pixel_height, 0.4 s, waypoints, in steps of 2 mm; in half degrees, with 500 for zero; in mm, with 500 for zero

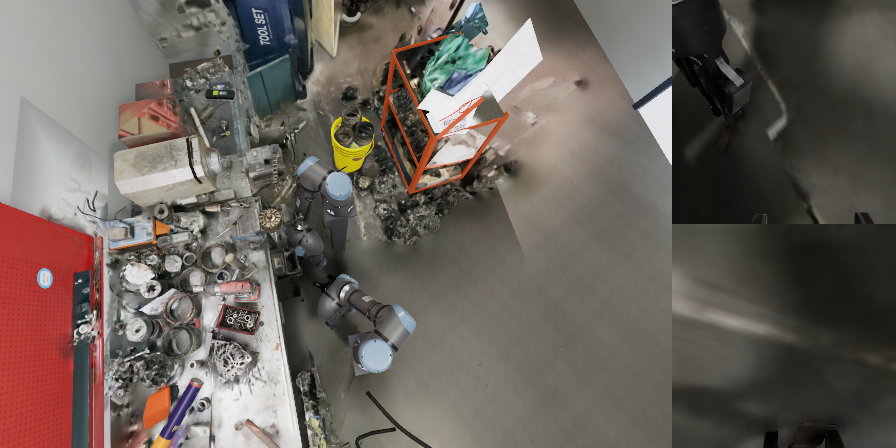R -333 2297 416, -56 65 -52, 68 0 -73, 25. L -129 2142 278, -54 78 32, 72 63 -29, 44. Camera 2312, 0 95 32, 100 0 0

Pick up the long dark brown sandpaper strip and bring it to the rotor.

R291268008500500500475 L317284085500500500499
